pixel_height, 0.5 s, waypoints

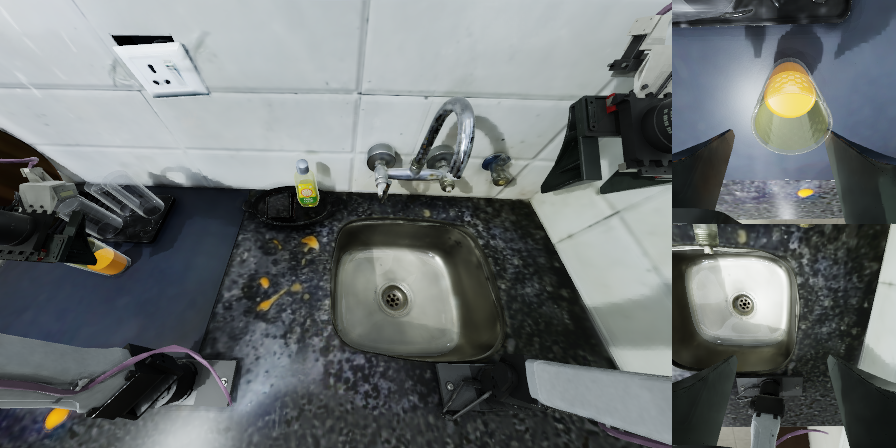R 360 247 216, 1 90 43, 100 0 -2, 87. L -570 439 177, 1 97 25, 100 0 -6, 87. Camera 543, 0 86 51, 100 0 0

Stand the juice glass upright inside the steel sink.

L093258072499500498500
